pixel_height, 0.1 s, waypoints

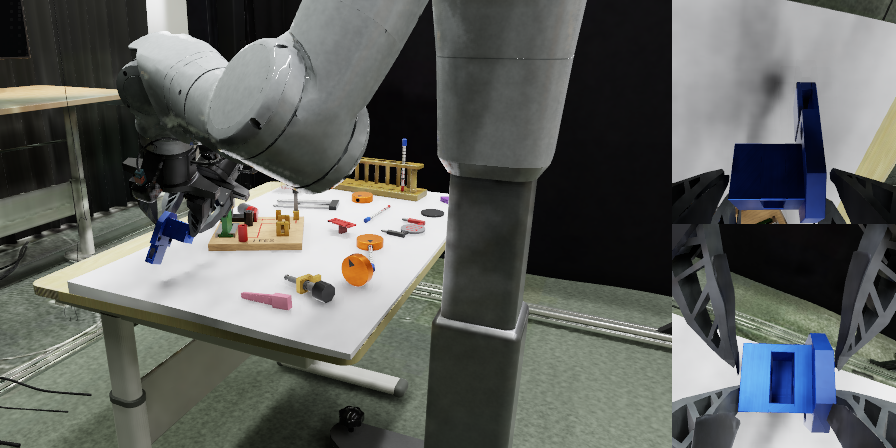R -248 298 873, -35 56 -75, -94 -25 24, 48. L -254 288 843, -15 91 40, -94 -25 23, 58. Camera 389, 0 32 95, 100 0 0

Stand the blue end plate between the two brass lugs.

R184223091501501500456 L175213121500501501501
